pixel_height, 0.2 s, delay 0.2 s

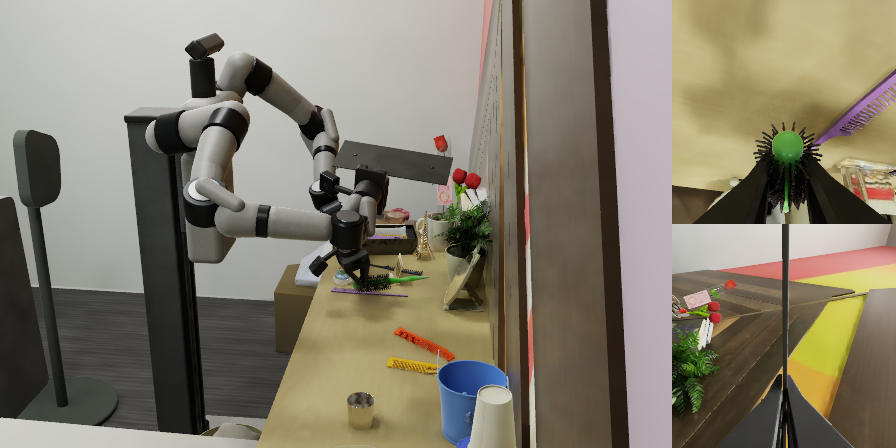R 97 446 1552, 32 -22 92, 5 -97 -25, 2. L 65 776 1704, 34 94 8, -26 1 97, 23. Camera 841, 0 34 94, 100 0 0

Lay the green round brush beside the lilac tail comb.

R380172395500500500498 L344284053501535501496
